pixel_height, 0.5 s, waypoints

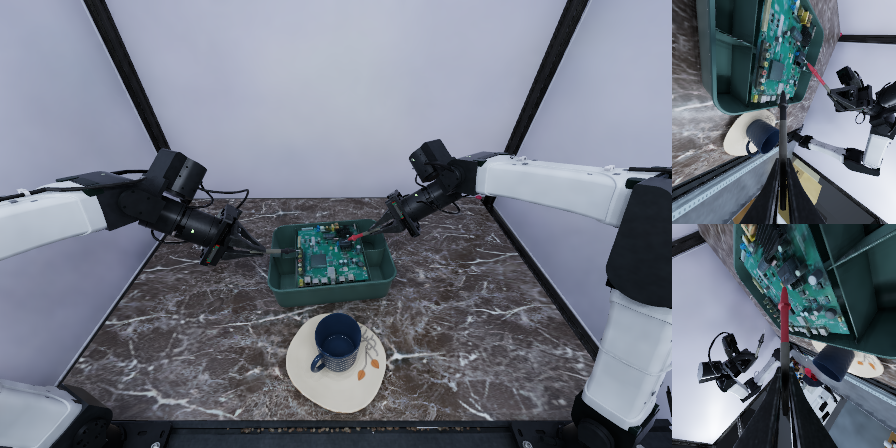R 82 394 441, -79 61 0, 53 68 -50, 7. L -153 365 353, 77 62 12, 57 -76 32, 7. Camera 578, -1 65 76, 100 1 0

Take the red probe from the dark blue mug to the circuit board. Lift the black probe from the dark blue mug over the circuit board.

R373230184501500500493 L263273179489506504493
